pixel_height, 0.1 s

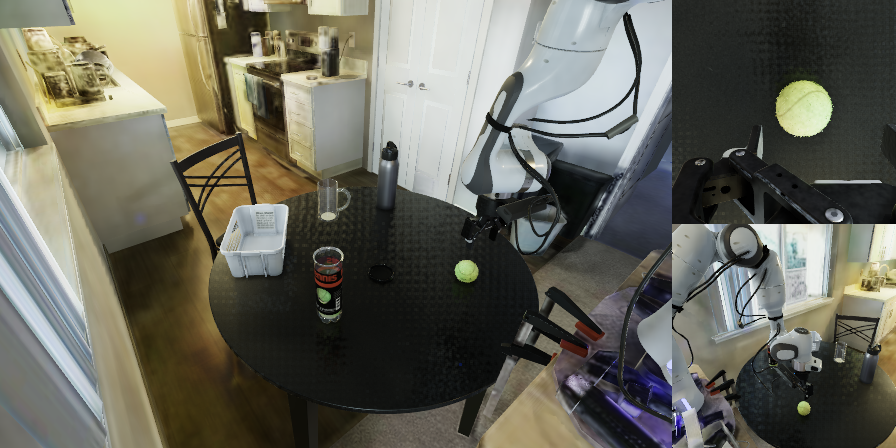R 412 597 793, 1 100 -1, -89 0 -45, 88. Camera 752, 0 55 83, 100 1 0

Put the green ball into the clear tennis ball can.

R475249124501499501500
